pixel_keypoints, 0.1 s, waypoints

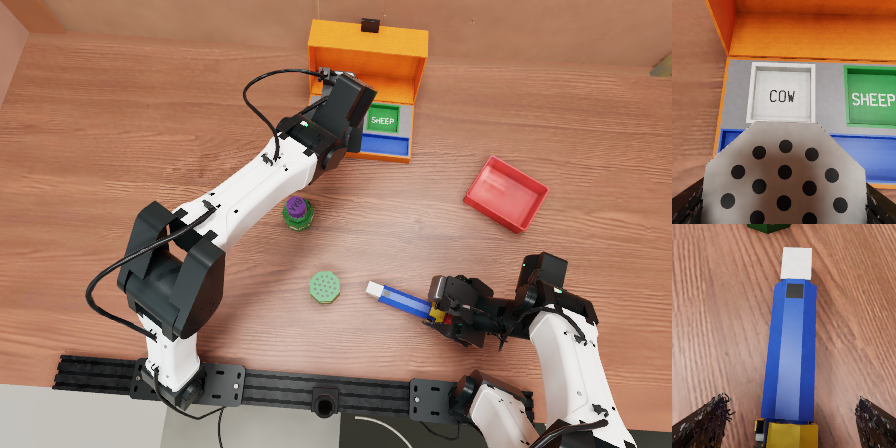R 178 150 741, -66 3 75, 32 -89 32, 62. L -2 -192 775, 5 -40 91, 99 11 -1, 56. Camera 814, 1 -32 -95

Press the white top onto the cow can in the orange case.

R661638499592655502603594498 L495332551517322545481316544
